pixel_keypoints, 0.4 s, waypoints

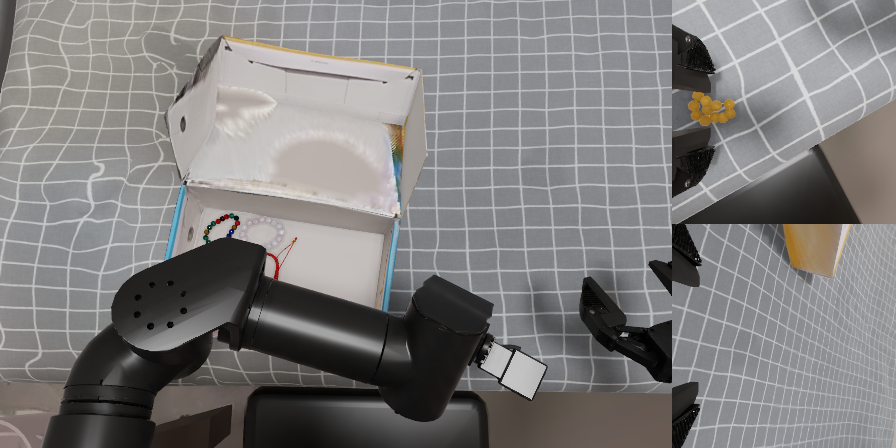R 387 58 651, -15 -65 74, 97 -25 -2, 82. L 192 188 791, 25 26 93, -49 87 -11, 33. Camera 856, -5 -20 -98

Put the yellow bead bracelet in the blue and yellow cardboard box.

L612663526606691522621646523
